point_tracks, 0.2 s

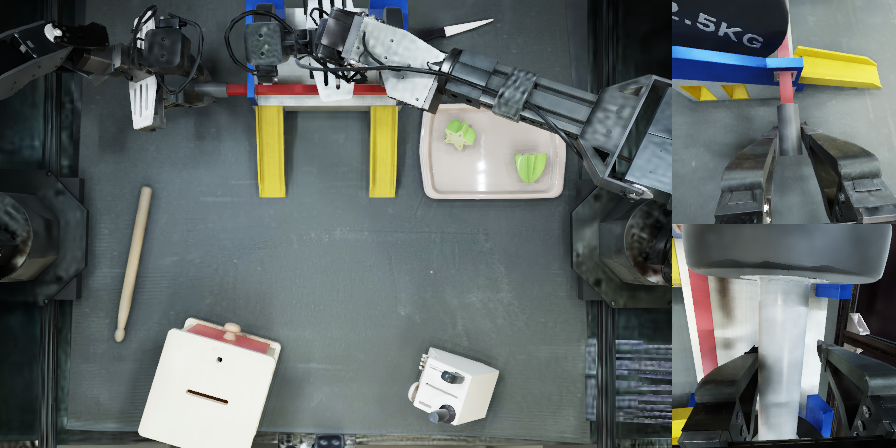R -25 -266 774, -27 -34 90, -5 -93 -36, 44. L -187 -195 795, 68 6 73, 1 100 -9, 19. Camera 854, 1 -3 -100
0: (342.5, 39.4, 0.666)
1: (320.2, 60.1, 0.786)
2: (317.2, 12.7, 0.763)
10: (129.8, 68.6, 0.707)
11: (208.2, 103.6, 0.793)
12: (208.4, 77.3, 0.797)

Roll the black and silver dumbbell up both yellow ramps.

0: (351.2, 18.9, 0.661)
1: (326.5, 38.8, 0.780)
2: (325.5, -7.9, 0.756)
10: (134.8, 68.7, 0.708)
11: (212.6, 102.0, 0.795)
12: (212.8, 79.1, 0.797)
